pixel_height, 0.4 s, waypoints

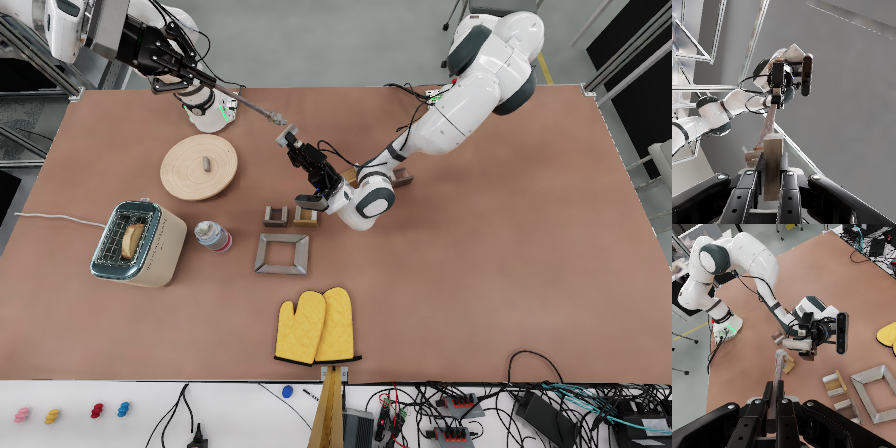R -258 389 449, 71 70 7, -23 32 -92, 8. L -122 525 419, -58 -74 34, 64 -67 -38, 17. Camera 931, -1 94 35, 100 1 0

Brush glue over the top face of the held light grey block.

R208079552501497493492 L288138406500500500483
